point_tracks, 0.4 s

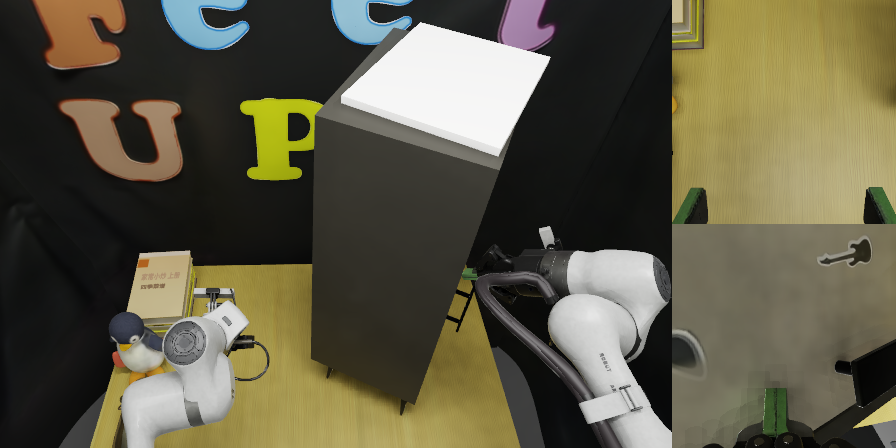R 273 102 1004, -65 5 76, 44 84 31, 0. L -257 270 1118, -5 23 97, 100 -1 5, 91. Camera 1418, 4 -70 -71
0: (525.1, 275.6, 0.912)
1: (468.0, 269.9, 1.001)
2: (471.5, 277.9, 1.007)
10: (212.4, 343.2, 1.001)
11: (247.2, 342.5, 1.121)
12: (197.9, 343.7, 1.115)

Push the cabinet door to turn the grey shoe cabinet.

0: (507.8, 275.0, 0.913)
1: (452.1, 269.6, 1.000)
2: (455.7, 277.7, 1.007)
